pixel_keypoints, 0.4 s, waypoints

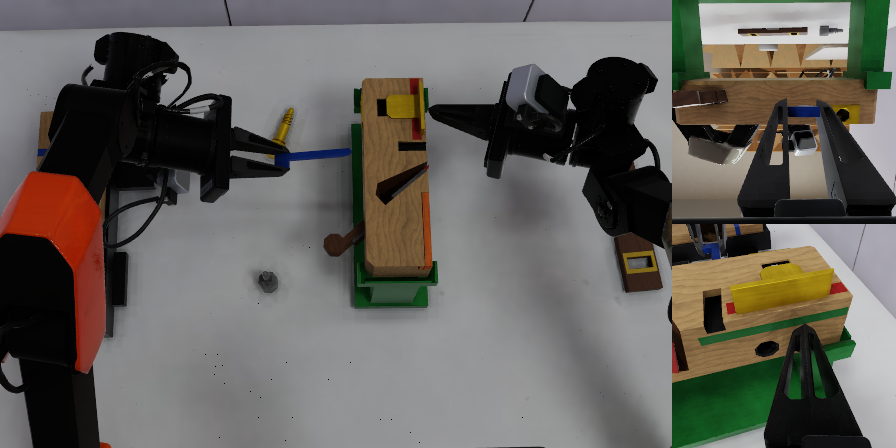R 114 -124 847, -95 -22 22, 28 -92 28, 0. L -63 -70 848, 89 13 44, -2 -95 31, 18. Camera 913, 0 -30 -95

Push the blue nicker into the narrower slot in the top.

R705363500595346501599322501 L341377500446394495446419502
